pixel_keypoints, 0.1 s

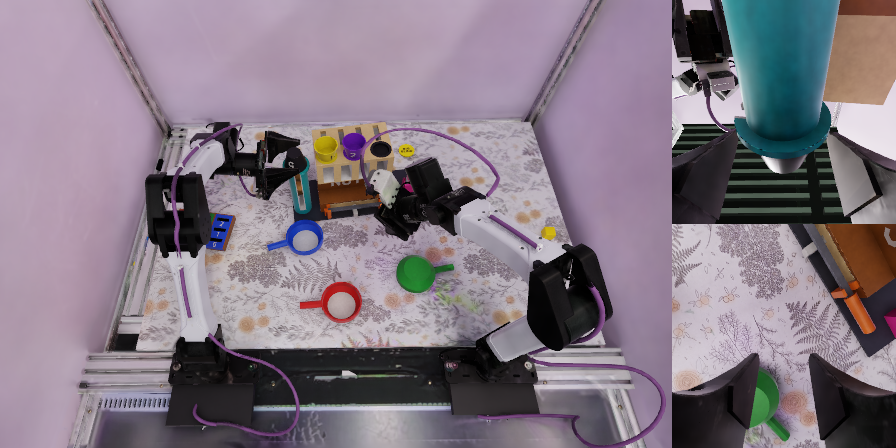R 134 -6 965, -52 6 85, 45 -83 33, 46. L -99 -155 961, 99 5 11, -1 -87 50, 79. Camera 967, -2 -50 -86

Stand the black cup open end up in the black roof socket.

R607502508567534501571502502 L406398500458377502457430499
